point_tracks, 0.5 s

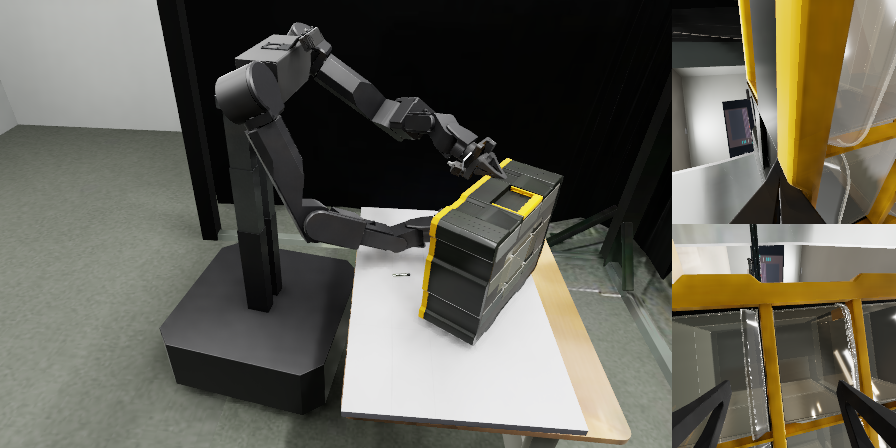R 386 15 1341, 95 -6 -31, -22 -83 -51, 84. L 417 -120 1201, 73 62 -30, -26 66 71, 0. Base. Camera 888, 0 -83 -56
0: (430.3, 231.9, 1.378)
1: (475.0, 244.4, 1.367)
2: (472.1, 213.8, 1.314)
10: (463.8, 149.0, 1.237)
11: (500.3, 179.2, 1.208)
12: (504.3, 173.4, 1.194)
base: (0.000, 0.000, 0.000)

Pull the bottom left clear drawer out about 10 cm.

0: (433.5, 233.6, 1.372)
1: (478.3, 246.4, 1.362)
2: (475.6, 215.2, 1.308)
10: (460.8, 156.6, 1.251)
11: (495.2, 188.4, 1.227)
12: (499.5, 183.1, 1.213)
